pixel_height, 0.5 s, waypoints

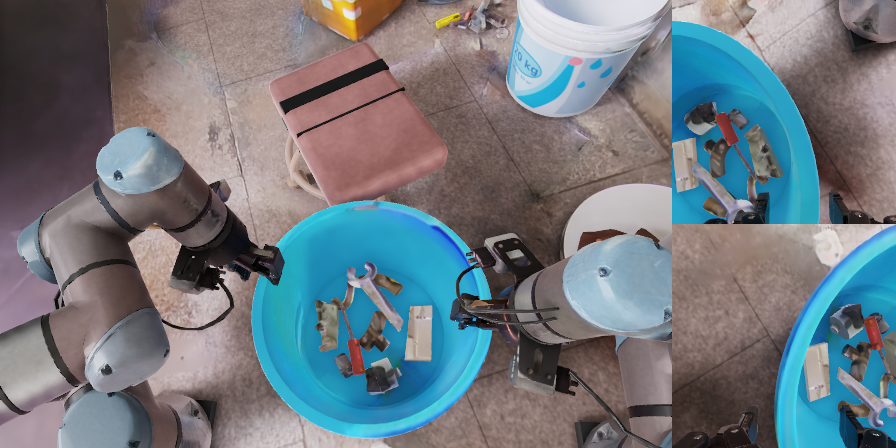R 145 667 166, -18 98 13, -94 -21 26, 68. L -197 664 261, 19 98 -6, -95 20 25, 51. Camera 874, -10 88 46, 99 11 0

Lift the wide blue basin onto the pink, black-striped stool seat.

R487327207500500500501 L258273208500501499499
